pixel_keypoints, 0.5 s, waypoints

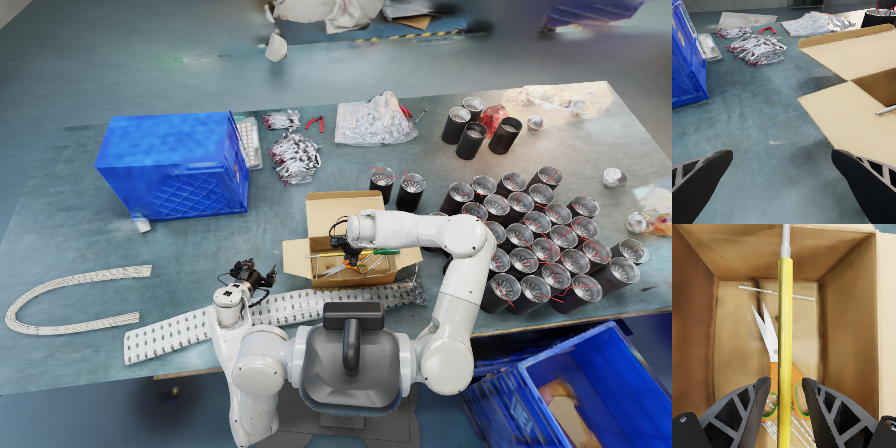R 40 109 1267, -22 39 89, -7 -92 38, 28. L -258 143 1217, 23 -39 89, 96 26 -14, 82. Camera 1288, 0 -51 -86

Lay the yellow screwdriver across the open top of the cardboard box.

R521524484512553484511529487
